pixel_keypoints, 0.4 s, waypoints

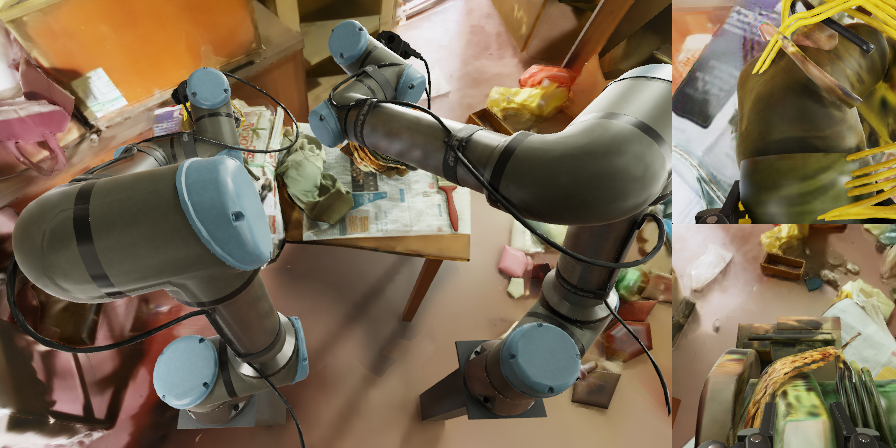R 145 -315 1003, 42 5 91, 73 58 -37, 38. L -315 -211 1011, -27 9 96, 80 -53 28, 77. Camera 931, -2 -49 -87

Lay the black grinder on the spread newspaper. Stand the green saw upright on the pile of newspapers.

R541282491554306486560311500 L375349495386365490366381501
